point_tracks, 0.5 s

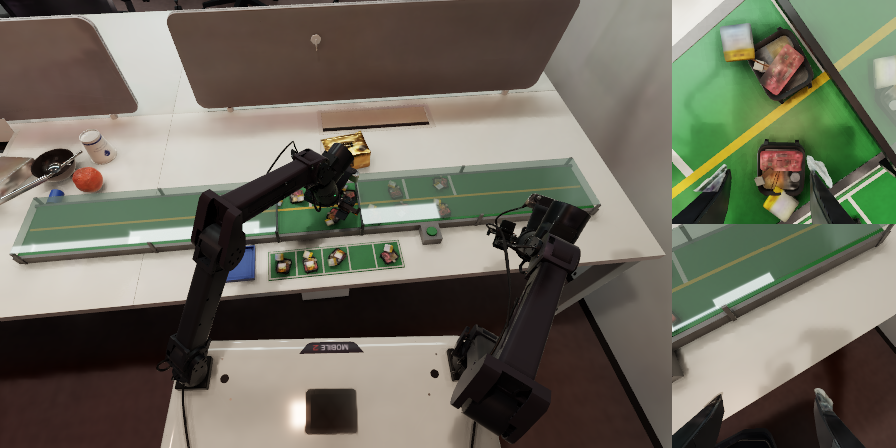R 417 38 809, 26 -7 96, 91 35 -22, 57. L -8 -41 980, 15 31 94, 84 46 -29, 55. Camera 866, 1 -54 -84
0: (537.3, 248.5, 0.694)
1: (505.1, 234.9, 0.818)
2: (540.3, 247.3, 0.801)
10: (325.2, 191.2, 0.868)
11: (344.6, 215.1, 0.970)
12: (321.5, 202.7, 0.991)

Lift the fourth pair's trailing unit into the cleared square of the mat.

0: (537.4, 248.5, 0.694)
1: (504.9, 234.9, 0.818)
2: (540.5, 247.4, 0.801)
10: (302.1, 175.9, 0.875)
11: (322.4, 199.8, 0.981)
12: (296.8, 191.9, 0.995)
